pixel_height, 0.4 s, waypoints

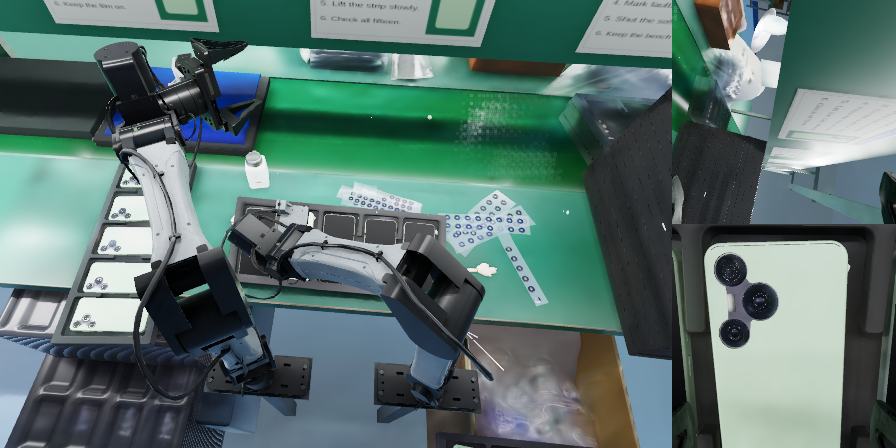R -80 748 385, 2 81 59, 100 2 -6, 86. L -143 429 536, 78 6 62, -9 -97 21, 97. Camera 832, 1 86 51, 100 -1 0

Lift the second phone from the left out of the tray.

R295245078499503499501 L247077404500500500501
